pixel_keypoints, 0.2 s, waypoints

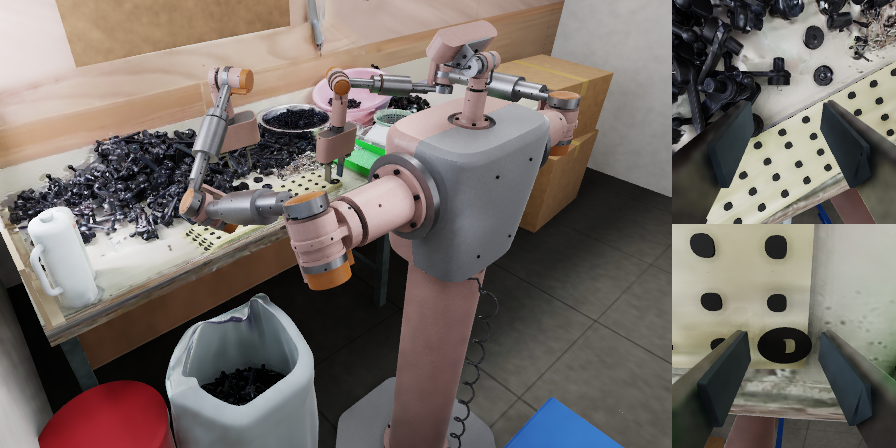R -7 -153 1469, -8 79 61, 69 -40 60, 46. L -278 -176 1346, 4 60 80, 94 -30 18, 46. Camera 740, 0 -83 -56

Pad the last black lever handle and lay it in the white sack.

R501377500490434498506422502 L394356507412397509390405508
